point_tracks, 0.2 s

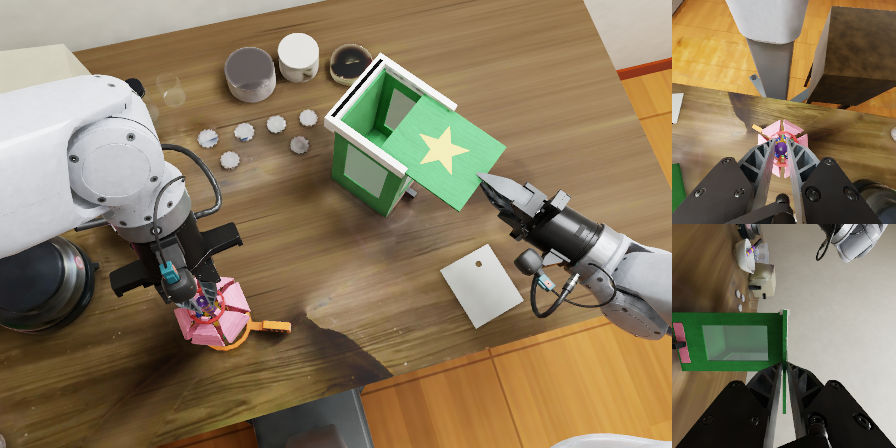R 196 -59 717, -79 -60 14, 4 -28 -96, 4. L -160 93 649, 16 67 73, -90 40 -17, 12. Camera 870, 4 -28 -96
0: (560.1, 233.6, 0.700)
1: (481.0, 182.5, 0.728)
2: (486.4, 176.2, 0.705)
10: (163.7, 236.4, 0.562)
11: (190.1, 306.9, 0.647)
12: (215.5, 295.5, 0.652)

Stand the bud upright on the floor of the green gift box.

0: (567.7, 237.8, 0.699)
1: (488.8, 185.7, 0.725)
2: (493.5, 180.5, 0.706)
10: (165.9, 216.7, 0.532)
11: (201.1, 288.3, 0.620)
12: (217.0, 280.1, 0.624)
